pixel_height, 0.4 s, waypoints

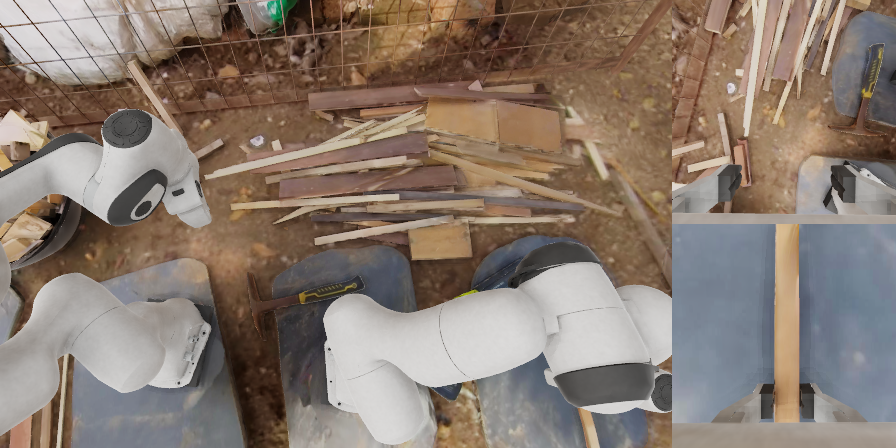R 614 1054 -133, -1 100 4, 98 1 18, 21. L -301 798 266, 1 100 1, 37 0 -93, 77. Camera 1098, 0 97 23, 100 0 0

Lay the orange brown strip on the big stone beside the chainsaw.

R573366028500500499479 L221186286499510502501
